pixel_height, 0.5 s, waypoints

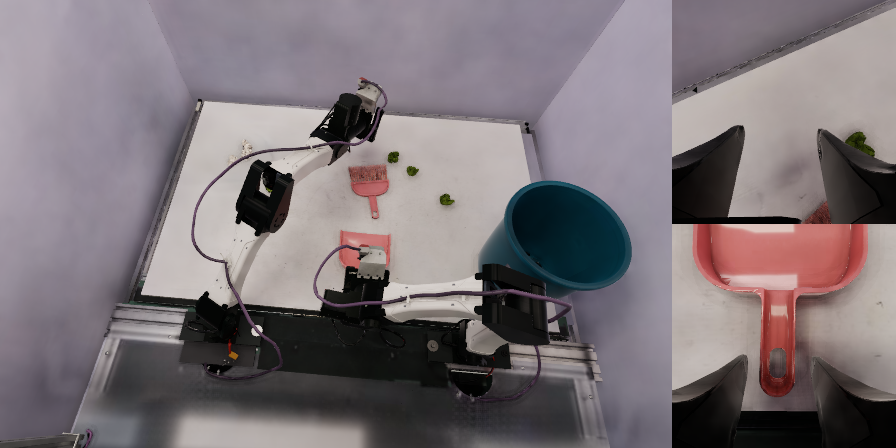R 80 901 279, 5 70 71, 100 1 -9, 48. L 104 819 771, 50 32 80, 85 1 -53, 58. Camera 947, 1 89 46, 100 -1 0

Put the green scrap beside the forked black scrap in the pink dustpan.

R363287055500500500503 L385137089495482502499
